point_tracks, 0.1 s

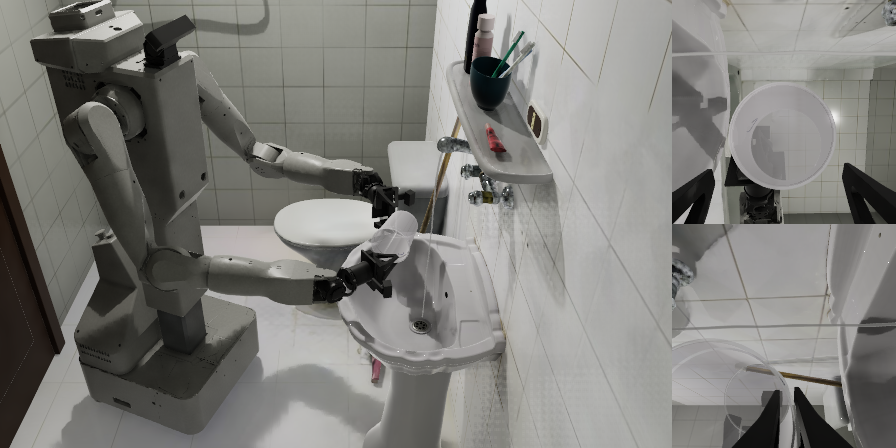R 162 98 1800, 85 -33 41, 1 79 61, 10. L 168 -18 1896, 30 54 -78, 1 -82 -57, 89. Camera 1368, 0 -83 -56
0: (358.1, 274.7, 1.751)
1: (394.3, 255.1, 1.791)
2: (393.9, 263.2, 1.809)
10: (378.8, 197.1, 1.990)
11: (394.3, 202.4, 1.865)
12: (392.2, 233.1, 1.927)

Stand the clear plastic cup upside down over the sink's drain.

0: (358.0, 274.4, 1.749)
1: (394.2, 255.5, 1.791)
2: (393.9, 261.8, 1.805)
10: (378.1, 200.0, 1.976)
11: (393.6, 204.8, 1.850)
12: (391.6, 236.1, 1.911)
